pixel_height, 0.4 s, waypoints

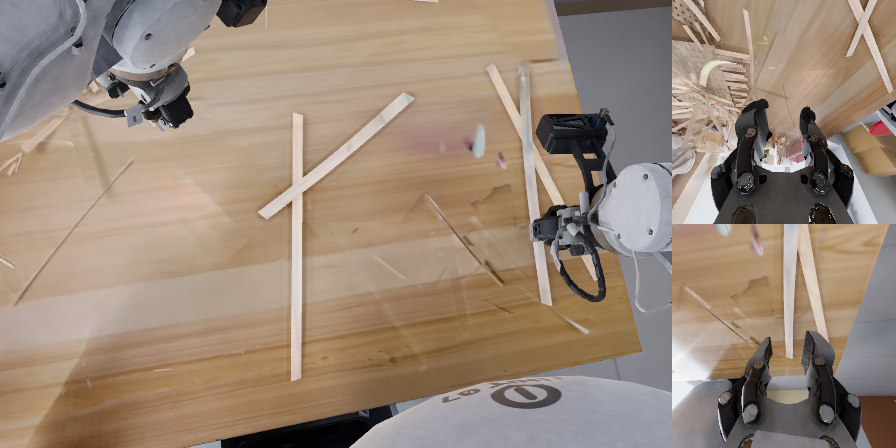R 409 810 142, -1 100 8, 100 0 8, 42. L -53 700 239, 0 100 0, 67 0 -75, 40. Camera 857, 18 97 17, 98 -18 0

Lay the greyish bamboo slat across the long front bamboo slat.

R550250029491500499499 L151101157500500500501
